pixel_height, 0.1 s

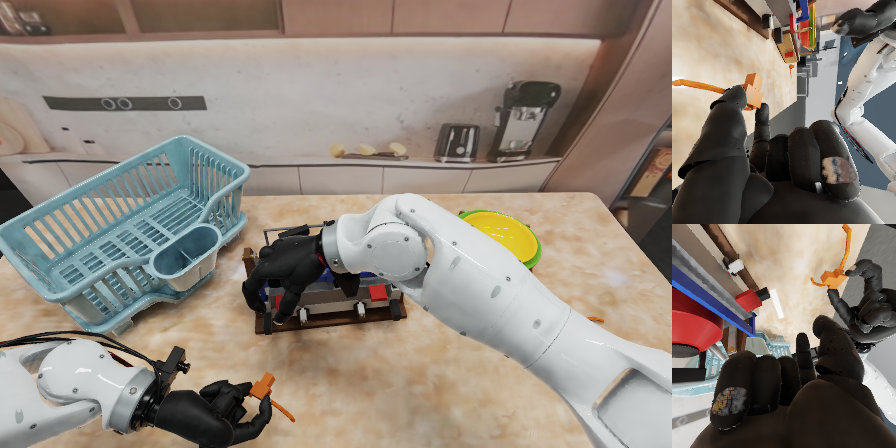R -107 496 291, -34 73 -60, 78 -14 -61, 24, tips -4 -136 183, -6 -163 184, -10 -140 106, 3 -137 95, 18 -130 87. L -127 583 204, 46 72 52, 85 -19 -49, 23, tips -4 137 181, -2 171 177, -15 141 92, 4 140 85, 17 139 82. Camera 692, -1 71 70, 100 1 0

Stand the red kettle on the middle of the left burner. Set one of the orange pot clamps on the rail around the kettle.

R264335183493493505505t501500500i500501500 L257397109500500500477t500500500i500500500
